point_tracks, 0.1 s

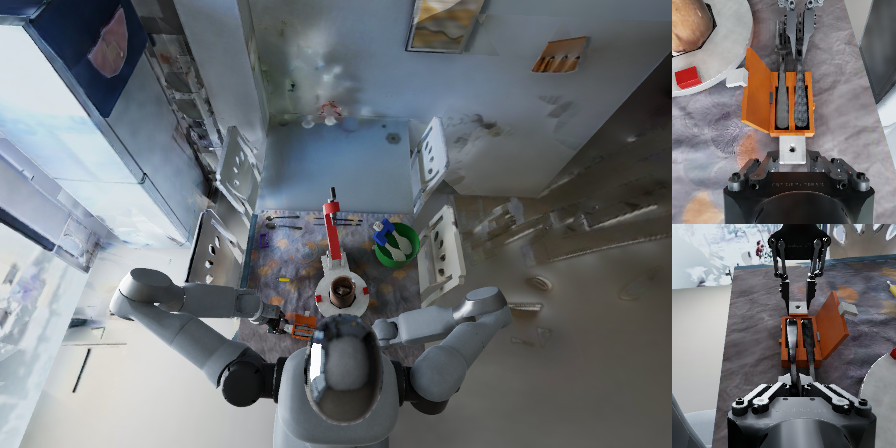R -59 444 1360, -76 21 61, 16 -85 50, 10. L -193 418 1379, 38 51 77, -16 86 -49, 30. Camera 1425, 2 -50 -87
0: (344.8, 336.6, 1.287)
1: (320.3, 340.9, 1.353)
2: (321.8, 333.0, 1.368)
10: (272.0, 319.7, 1.286)
11: (286.2, 335.0, 1.367)
12: (289.1, 322.4, 1.391)

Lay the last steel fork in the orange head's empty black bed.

0: (345.3, 337.4, 1.294)
1: (320.7, 340.1, 1.361)
2: (321.7, 334.9, 1.371)
10: (272.0, 319.7, 1.286)
11: (287.1, 331.3, 1.374)
12: (288.2, 326.2, 1.384)
